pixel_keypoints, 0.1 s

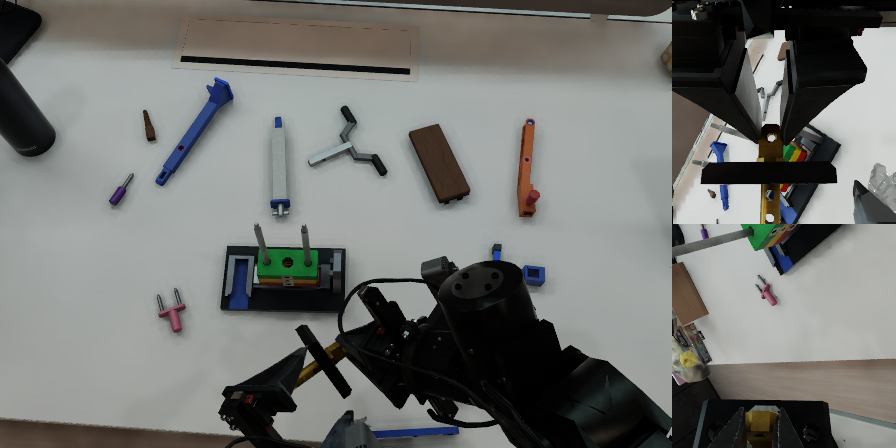R 13 120 577, -70 1 72, 48 75 45, 16. L -13 153 544, 33 -63 70, 46 76 46, 88. Camera 765, 0 -42 -91

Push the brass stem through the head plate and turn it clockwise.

R616713500508673506518693494 L427904489510814493450699490
